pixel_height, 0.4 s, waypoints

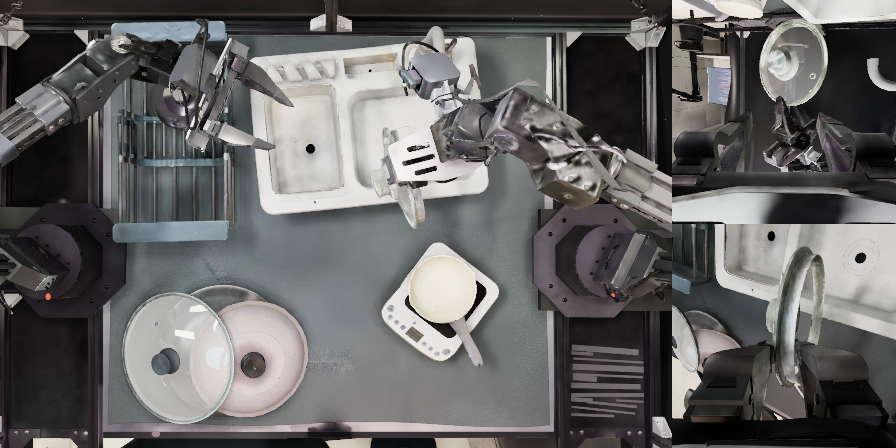R 103 697 76, -33 94 -10, 90 35 28, 15. L -75 696 148, 91 18 -38, 38 7 92, 55. Camera 959, 1 100 2, 100 -1 0

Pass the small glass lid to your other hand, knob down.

R395187274498554545485 L284129264499500500501
